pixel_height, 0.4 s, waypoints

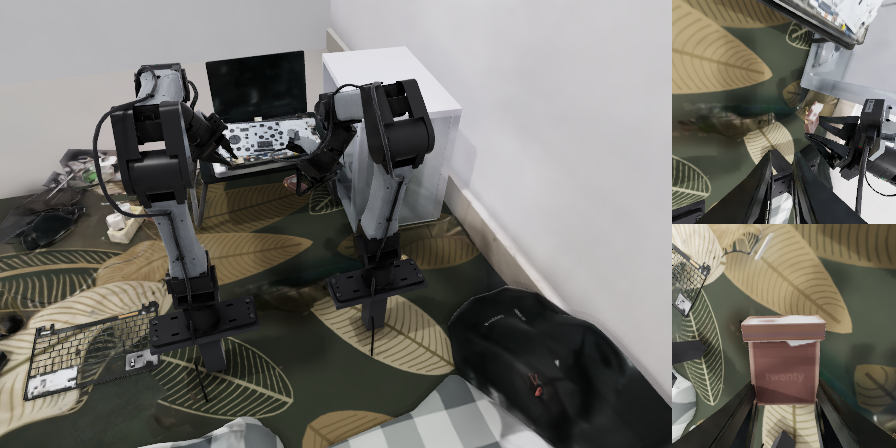R -63 689 881, -48 88 -4, 52 32 79, 43. L -228 591 862, 48 83 29, 69 -56 45, 18. Camera 942, 1 67 74, 100 -1 0

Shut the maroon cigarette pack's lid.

R303174298499519508497 L250158348500516500538
